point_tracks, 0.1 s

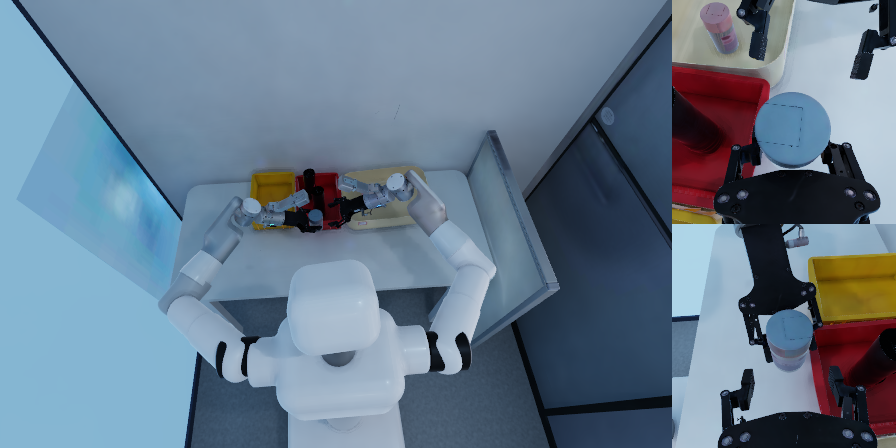R -11 -34 1200, -83 30 47, -2 -86 51, 70. L -74 -9 1236, 80 10 60, 27 82 -50, 48. Camera 1220, -2 -51 -86
0: (363.0, 202.8, 1.144)
1: (332.9, 225.5, 1.177)
2: (332.4, 203.3, 1.223)
10: (285.2, 217.7, 1.164)
11: (317.5, 229.3, 1.219)
12: (312.9, 213.6, 1.253)

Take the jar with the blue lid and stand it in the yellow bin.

0: (371.1, 201.0, 1.143)
1: (340.1, 222.5, 1.179)
2: (340.6, 200.5, 1.225)
10: (277.7, 219.7, 1.163)
11: (309.9, 227.0, 1.226)
12: (304.7, 214.8, 1.253)
